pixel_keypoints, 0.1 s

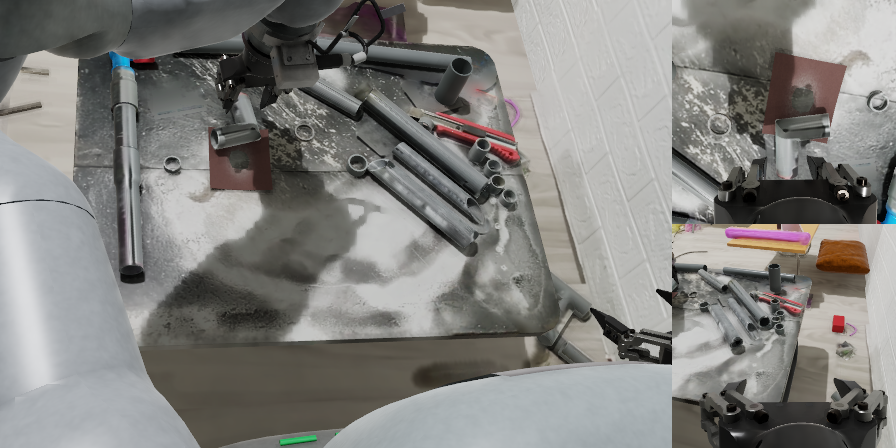R 336 90 902, -42 -40 82, 91 -19 37, 97. L -118 -152 1007, -28 29 92, -93 16 -33, 44. Camera 841, 22 -47 -85

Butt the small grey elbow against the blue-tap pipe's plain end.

L425267511382336509433328510
